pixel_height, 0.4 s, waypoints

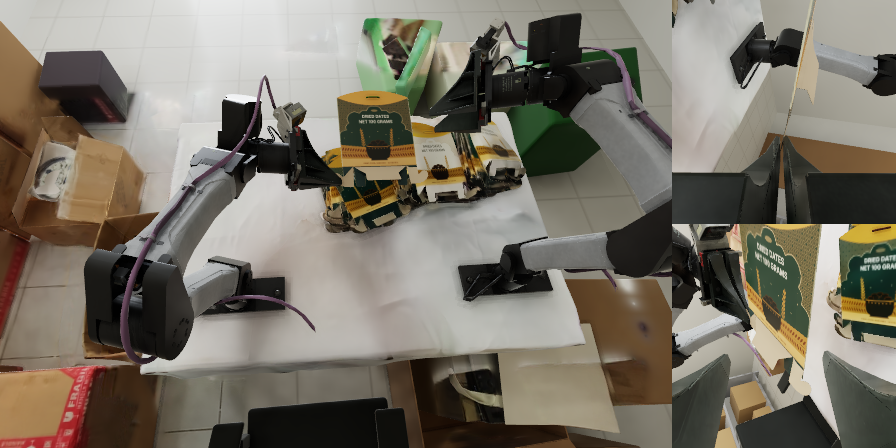R 212 487 443, -90 40 18, 43 87 24, 70. L 18 549 341, 96 25 12, 26 -96 -7, 2. Camera 776, 3 91 41, 100 -4 0

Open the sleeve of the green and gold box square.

R429123267496490525501 L334177231504501498498
